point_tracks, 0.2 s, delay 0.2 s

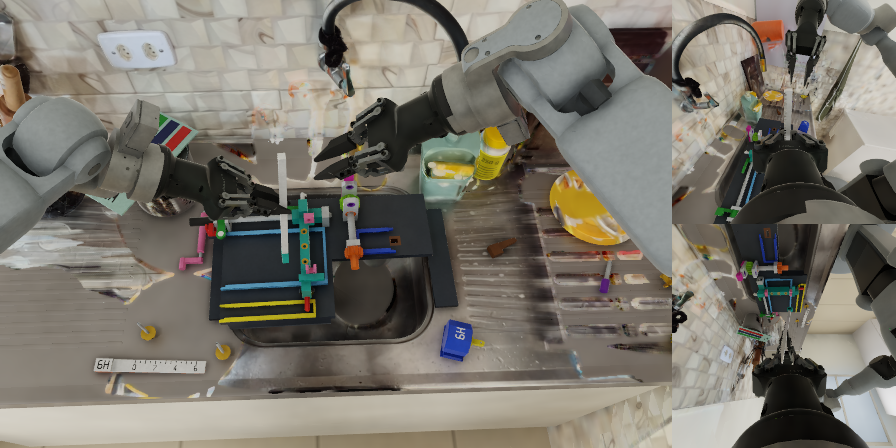R -18 -73 664, -79 31 53, 2 88 -48, 25. L -74 -26 751, 83 21 52, 16 80 -58, 14. Camera 952, 0 -48 -88
0: (402.8, 128.4, 0.600)
1: (322.0, 152.6, 0.675)
2: (322.3, 181.8, 0.653)
10: (204.7, 184.7, 0.689)
11: (285.7, 215.2, 0.741)
12: (283.2, 196.7, 0.761)

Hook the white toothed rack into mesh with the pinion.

0: (403.6, 128.1, 0.601)
1: (322.8, 152.3, 0.676)
2: (323.1, 181.5, 0.654)
10: (207.1, 175.0, 0.682)
11: (284.2, 207.7, 0.744)
12: (284.3, 195.8, 0.754)
